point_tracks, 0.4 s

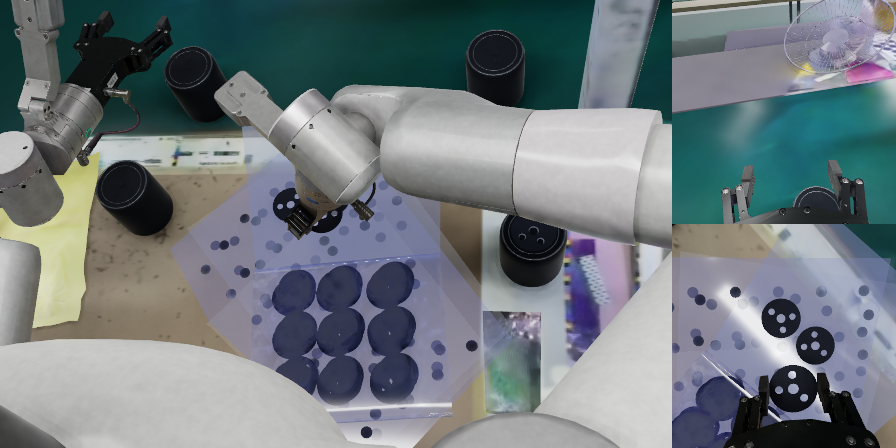R -19 -17 892, -5 17 98, 69 -70 16, 45. L -241 -235 923, 28 -76 59, 95 14 -26, 71. Camera 856, -19 -40 -90
0: (323.7, 185.9, 0.774)
1: (300.0, 229.0, 0.887)
2: (339.3, 189.4, 0.897)
10: (86.0, 92.8, 0.853)
11: (167.2, 29.2, 0.911)
12: (99.8, 23.4, 0.935)

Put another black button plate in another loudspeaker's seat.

0: (338.8, 158.6, 0.753)
1: (317.4, 194.7, 0.870)
2: (360.8, 166.5, 0.874)
